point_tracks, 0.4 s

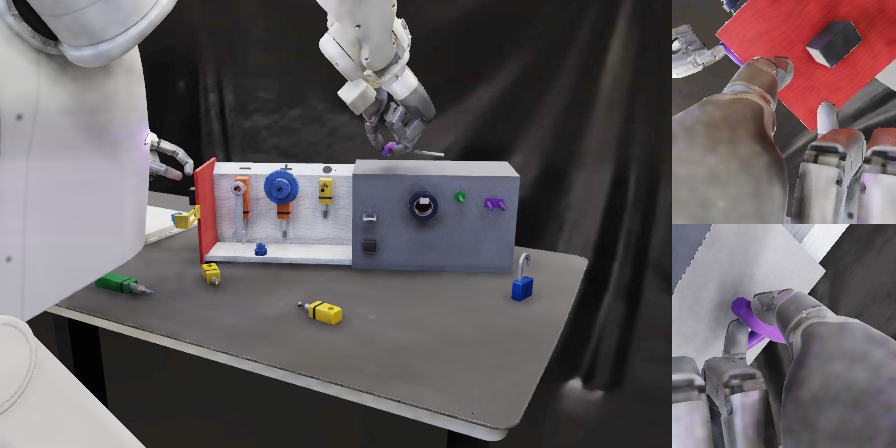R 87 -126 1065, -26 75 60, -96 -26 -9, 13, tips -40 -89 193, -38 -107 192, -23 -77 97, -3 -80 91, 15 -86 82. L -279 -90 1142, 82 58 -2, 17 -20 96, 37, tips -45 76 198, -43 120 198, -20 77 100, 0 78 93, 19 82 85. Camera 397, 0 -96 -29
0: (411.1, 85.7, 0.993)
1: (396.9, 151.5, 1.067)
2: (378.1, 146.2, 1.064)
3: (-0.040, -0.089, 0.193)
4: (-0.038, -0.107, 0.192)
5: (-0.023, -0.077, 0.097)
6: (-0.003, -0.080, 0.091)
7: (0.015, -0.086, 0.082)
10: (127.7, 136.0, 1.144)
11: (187.7, 172.3, 1.169)
12: (174.9, 176.3, 1.114)
13: (-0.045, 0.076, 0.198)
14: (-0.043, 0.120, 0.198)
15: (-0.020, 0.077, 0.100)
16: (0.000, 0.078, 0.093)
17: (0.019, 0.082, 0.085)

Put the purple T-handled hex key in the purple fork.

0: (398.6, 63.2, 0.936)
1: (380.6, 133.3, 1.009)
2: (368.6, 129.9, 1.007)
10: (127.7, 135.9, 1.144)
11: (188.0, 172.0, 1.170)
12: (174.5, 176.3, 1.113)
13: (-0.044, 0.077, 0.198)
